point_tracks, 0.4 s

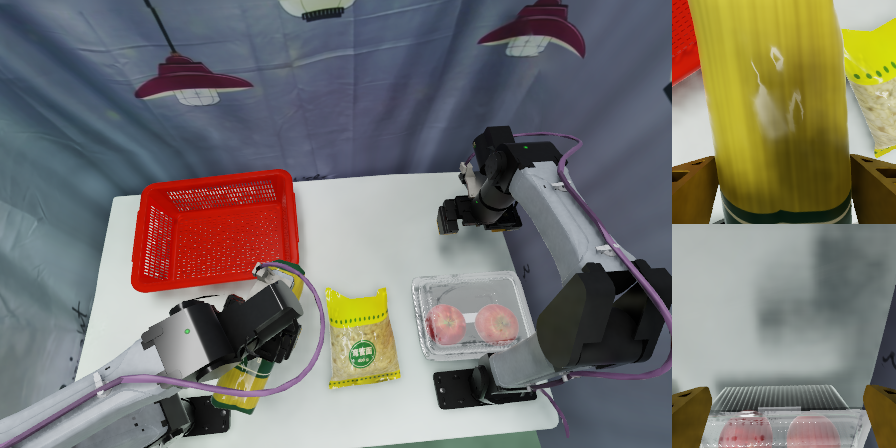R 285 8 737, 2 42 91, 100 -6 1, 92. L -124 175 627, 10 12 99, 92 36 -13, 77. Camera 803, -1 -42 -91
0: (492.5, 200.4, 0.628)
1: (444.1, 229.1, 0.737)
2: (496.8, 226.1, 0.738)
10: (243.2, 334.2, 0.508)
11: (291.5, 332.2, 0.620)
12: (243.3, 310.9, 0.633)

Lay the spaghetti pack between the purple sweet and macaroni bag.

0: (492.5, 200.4, 0.628)
1: (444.1, 229.2, 0.737)
2: (496.9, 226.1, 0.738)
10: (264.1, 362.5, 0.507)
11: (293.8, 339.8, 0.627)
12: (262.2, 339.6, 0.627)
